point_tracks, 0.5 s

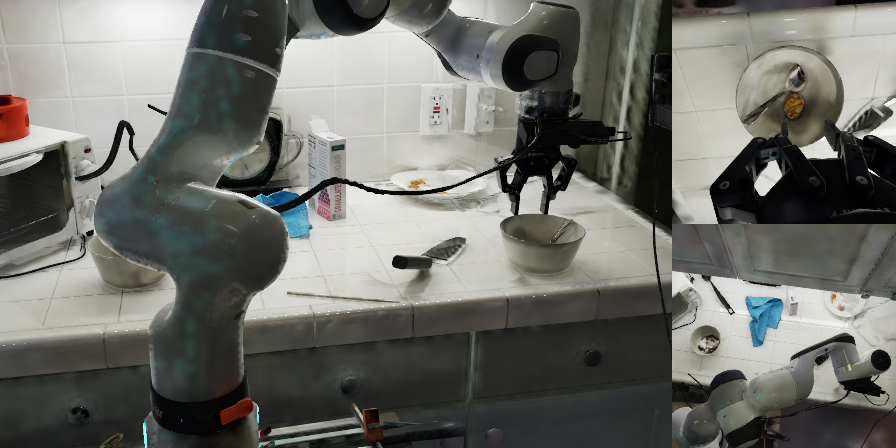R 337 -28 1374, -2 91 41, -99 4 -12, 50. Camera 572, -1 -93 -36
0: (538.0, 142.2, 1.325)
1: (548.9, 207.4, 1.378)
2: (510.2, 208.7, 1.370)

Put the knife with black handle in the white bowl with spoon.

0: (489.8, 137.8, 1.312)
1: (502.6, 209.8, 1.338)
2: (461.1, 205.6, 1.349)
